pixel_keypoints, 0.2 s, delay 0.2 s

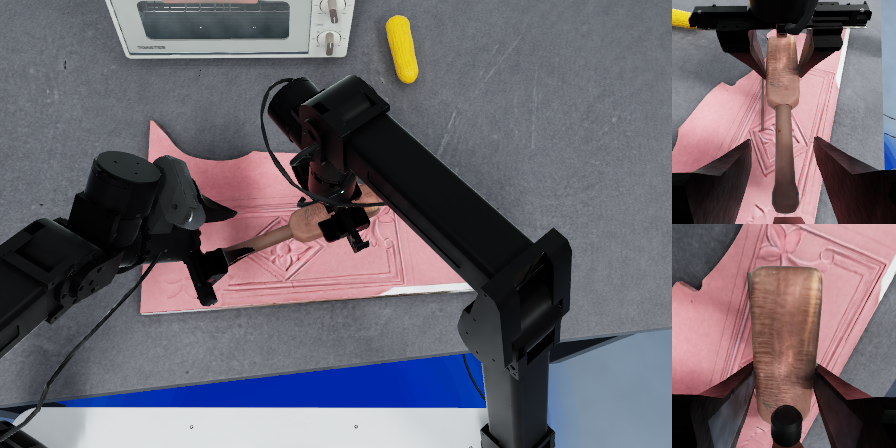R -13 -13 814, -7 39 92, 41 85 -33, 45. L -124 13 742, 65 -3 76, 40 86 -32, 51. Camera 850, 9 -38 -92

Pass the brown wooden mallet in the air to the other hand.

R496424500488476491493495509 L326523520419551518400483516
